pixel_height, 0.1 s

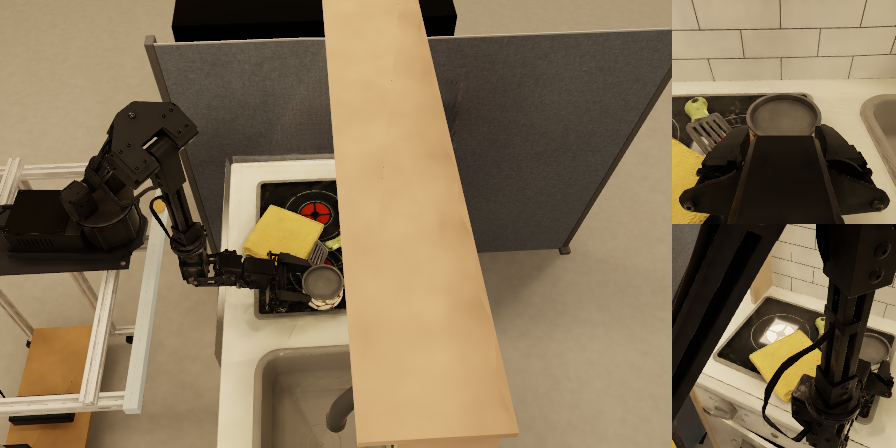R -52 833 505, 96 28 4, 4 1 -100, 53. Camera 871, 0 80 60, 100 0 0

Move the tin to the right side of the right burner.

R304286032500503499497
